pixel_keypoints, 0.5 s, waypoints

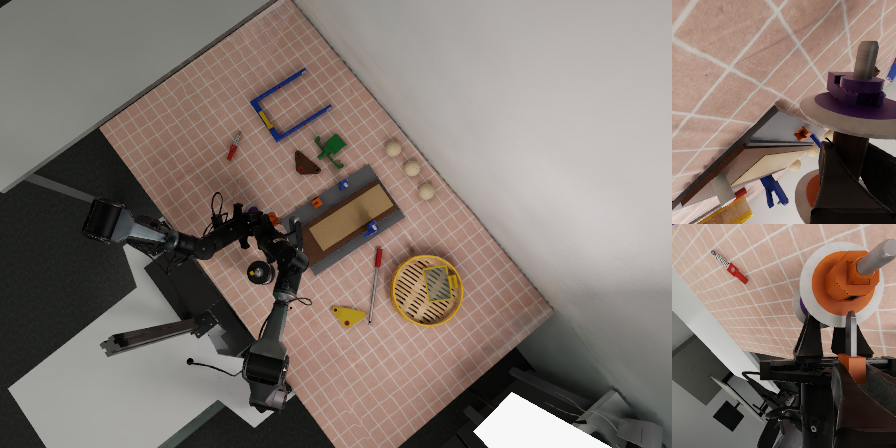R -225 19 1240, -56 -32 77, 7 90 43, 10. L -237 -21 1322, 60 -39 70, -6 -89 -45, 20. Camera 1400, 0 -14 -99

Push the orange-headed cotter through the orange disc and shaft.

R441532503423505505423514501 L393514500422485503424495497
